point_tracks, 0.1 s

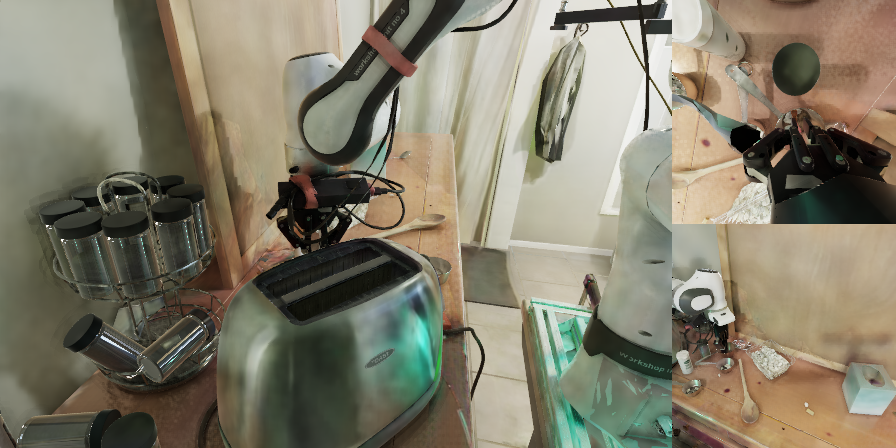R -37 63 732, 1 90 43, -99 8 -14, 18. Camera 405, -2 -90 -43
0: (313.6, 197.7, 0.680)
1: (326.2, 257.0, 0.734)
2: (305.6, 258.9, 0.729)

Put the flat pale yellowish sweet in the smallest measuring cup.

0: (314.0, 195.8, 0.678)
1: (326.8, 255.4, 0.732)
2: (305.9, 257.3, 0.727)
